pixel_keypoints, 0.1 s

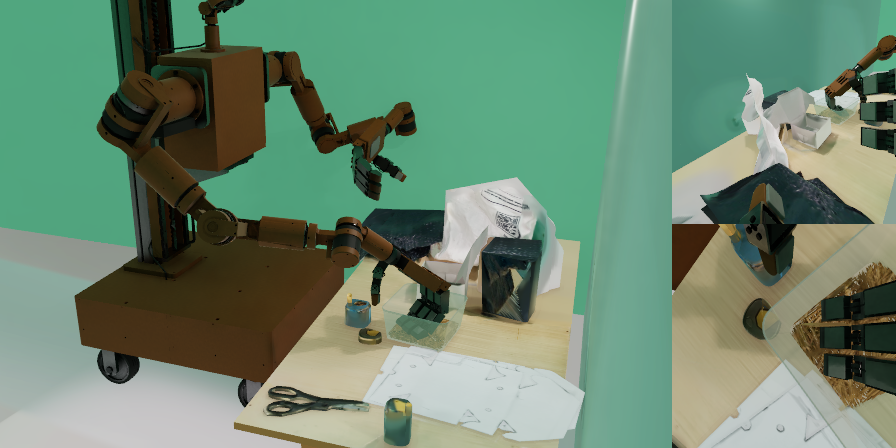R 136 226 1871, -68 73 12, -66 -67 35, 63, tips -132 -45 138, -163 -118 132, -139 -145 127, -119 -175 117. L 200 -159 2325, 89 44 -15, -18 1 -98, 121, tips -131 38 143, -217 178 106, -192 209 104, -162 233 93. Camera 915, 0 -94 -34

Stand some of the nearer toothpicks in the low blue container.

R582579500561643501541612499t500500500i500500500m500500500r500500500 Lt500500500i501499501m501500501r501500501
